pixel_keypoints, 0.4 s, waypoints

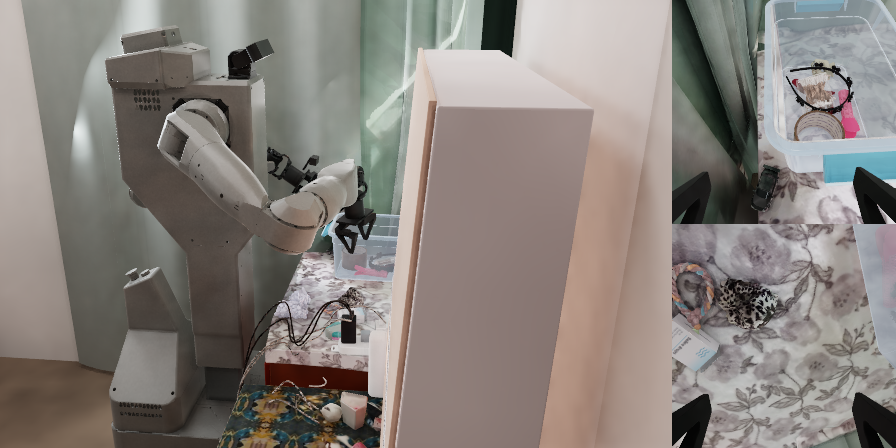R 64 55 1848, 11 90 43, 54 -42 73, 85. L -46 -97 2152, 83 56 3, -20 34 -92, 89. Camera 873, 0 -94 -34

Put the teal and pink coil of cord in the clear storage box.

R508521450492589453527573440 L457428500483464502490451498
